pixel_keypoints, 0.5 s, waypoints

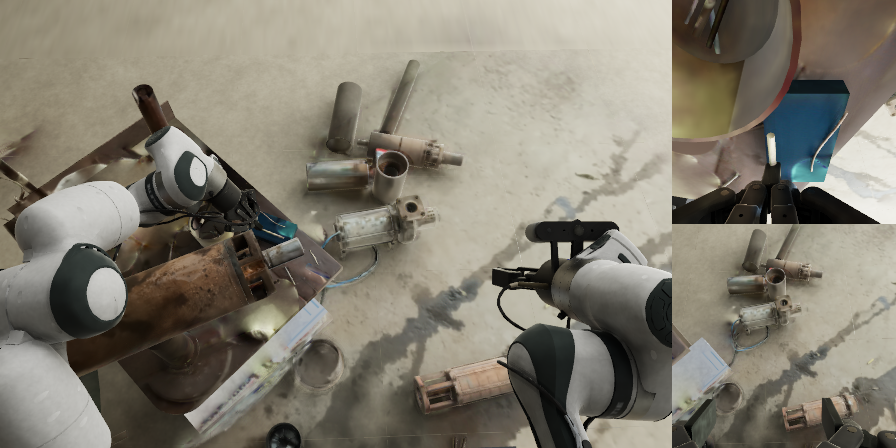R 332 86 819, -4 -2 100, 100 0 4, 89. L -205 6 1213, 48 54 69, 36 -84 40, 3. Camera 1158, 1 -45 -90

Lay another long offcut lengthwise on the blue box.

L394468513425504508422511510
